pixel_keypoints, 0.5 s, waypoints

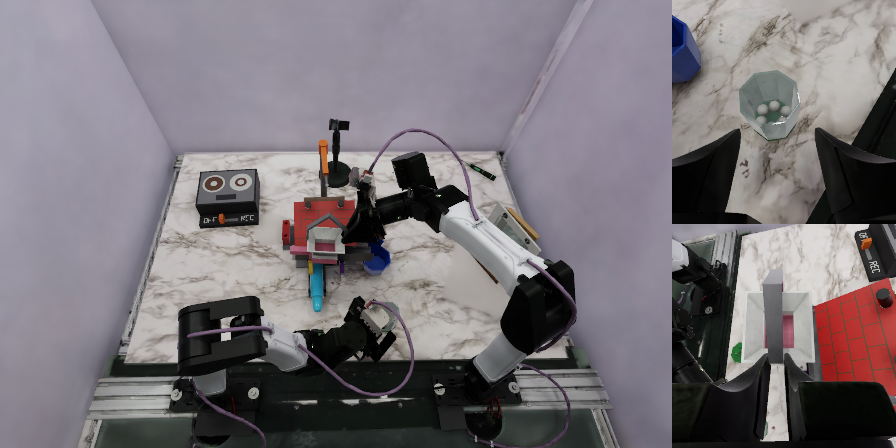R 22 23 831, -94 26 22, -3 -70 71, 12. L 109 249 919, 73 -28 62, 62 65 -43, 73. Camera 954, 2 -56 -83

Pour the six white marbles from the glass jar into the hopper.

R562495501510522506510511496 L510684501558672499530625502
